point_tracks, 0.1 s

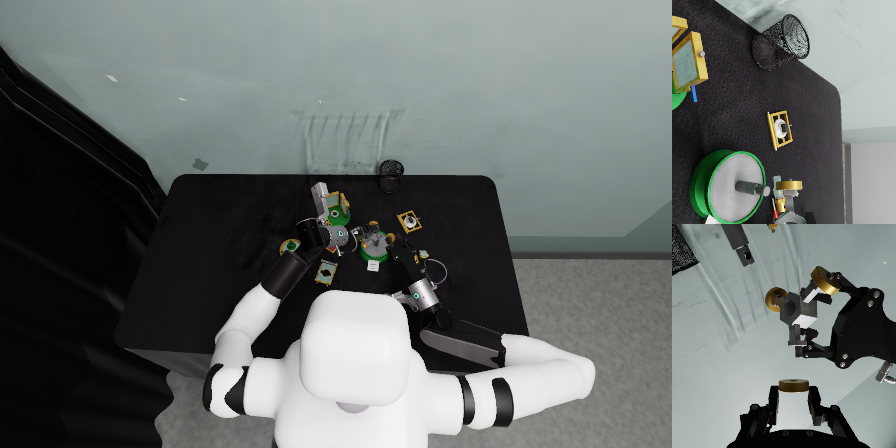R 168 47 1169, -42 -86 30, -82 22 -53, 27. L 104 27 1232, 66 -4 75, 67 -42 -61, 30. Camera 1249, 0 -50 -87
0: (414.2, 277.3, 1.134)
1: (400.2, 238.2, 1.182)
2: (388.1, 242.2, 1.157)
10: (344.8, 235.3, 1.141)
11: (376.0, 229.5, 1.216)
12: (364.1, 236.1, 1.247)

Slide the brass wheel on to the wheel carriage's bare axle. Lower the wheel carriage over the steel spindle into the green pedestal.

0: (412.2, 276.6, 1.139)
1: (394.9, 238.7, 1.179)
2: (389.8, 240.4, 1.168)
10: (344.8, 235.3, 1.141)
11: (372.4, 231.5, 1.225)
12: (367.7, 234.2, 1.238)
